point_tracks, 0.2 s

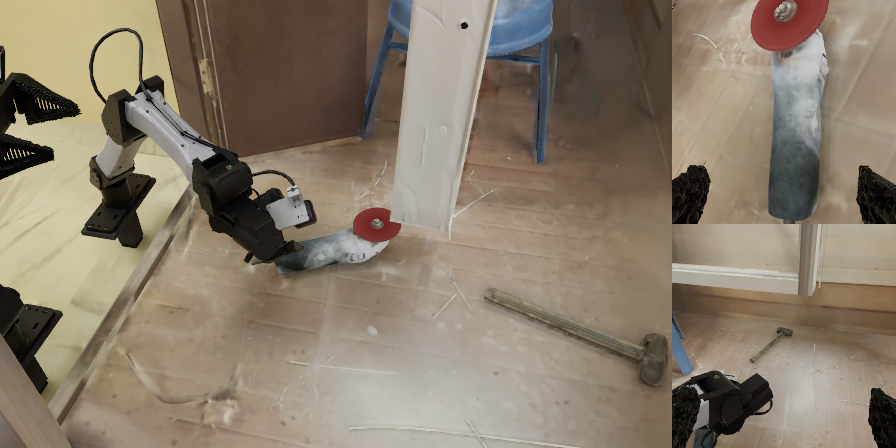R -349 -118 750, 99 8 8, 0 70 -71, 94. L -84 11 1150, 55 12 83, 28 91 -31, 79. Camera 956, 0 -73 -69
0: (-43.4, 120.8, 0.741)
1: (71.2, 104.3, 0.790)
2: (40.7, 158.4, 0.709)
10: (250.6, 222.0, 1.051)
11: (298.8, 253.4, 1.135)
12: (285.8, 206.3, 1.166)

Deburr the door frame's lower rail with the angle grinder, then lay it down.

0: (-43.3, 120.7, 0.741)
1: (71.3, 104.2, 0.790)
2: (40.6, 158.3, 0.709)
10: (249.1, 221.5, 1.050)
11: (297.3, 252.4, 1.135)
12: (284.3, 205.2, 1.164)
